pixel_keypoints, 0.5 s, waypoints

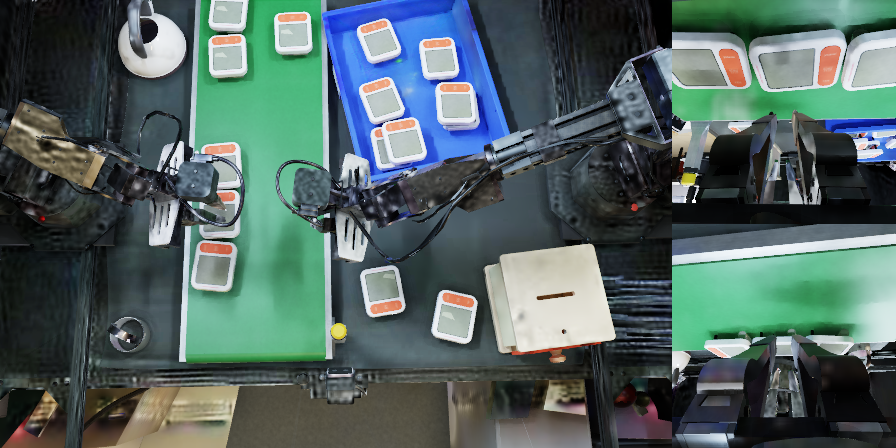R -28 -8 887, -63 14 76, -9 96 -25, 11. L -182 -18 900, 61 25 76, 6 -96 26, 10. Camera 989, 0 -24 -97

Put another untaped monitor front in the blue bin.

R465548512423547512421571513 L258516503331528502327560501
